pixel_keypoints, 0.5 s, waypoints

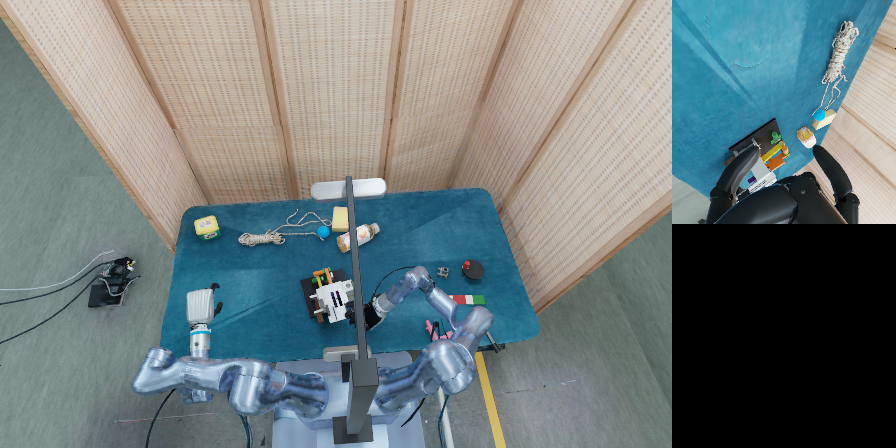R 28 320 1336, -98 -19 11, -1 51 86, 2, tips -25 101 101, -48 105 127, -52 87 95, -55 85 65, -70 83 53. L -388 239 1279, 47 -10 88, -13 -99 -4, 47, tips 24 96 122, 45 130 140, 38 76 82, 48 74 63, 62 70 51. Camera 1406, -1 -54 -84

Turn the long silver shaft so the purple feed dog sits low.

R541645504507633507507634501t500500500i500500500 L355623500382591500385624500t500500500i500499500l500500500
